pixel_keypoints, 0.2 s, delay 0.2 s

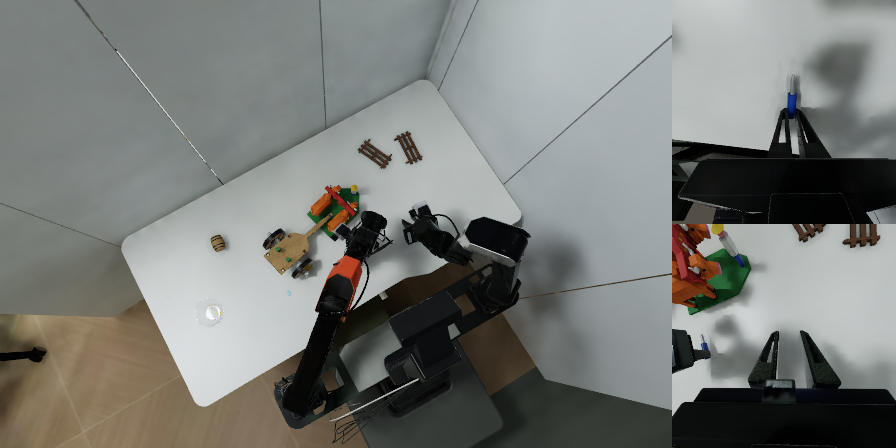R 225 -12 1427, -37 -41 83, 89 -40 20, 25. L 80 100 1454, 0 23 97, 70 -69 16, 9. Camera 1462, 0 -22 -98

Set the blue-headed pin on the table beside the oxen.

R593519500565499499579489501 L526537506526543505523550506
